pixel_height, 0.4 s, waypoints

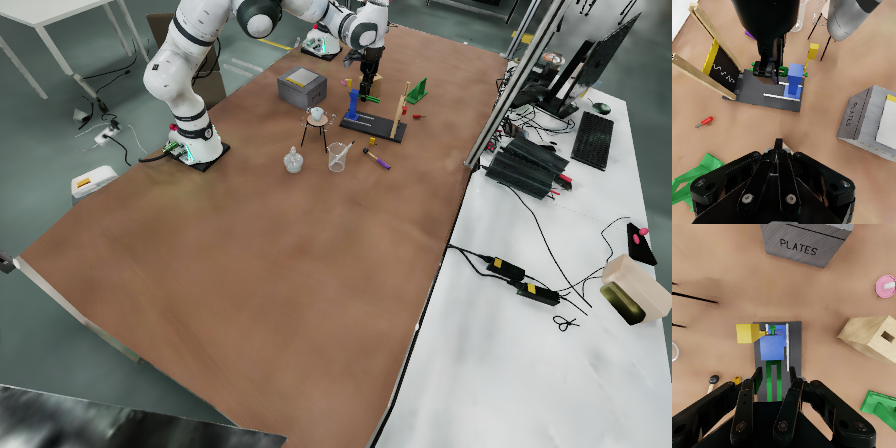R 179 738 1218, 1 100 0, 35 -1 94, 48. L 194 683 1388, -6 94 -34, -99 0 17, 0. Camera 876, 5 81 58, 100 -7 0

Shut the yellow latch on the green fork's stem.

R366097139499500500499 L368064194500500500500
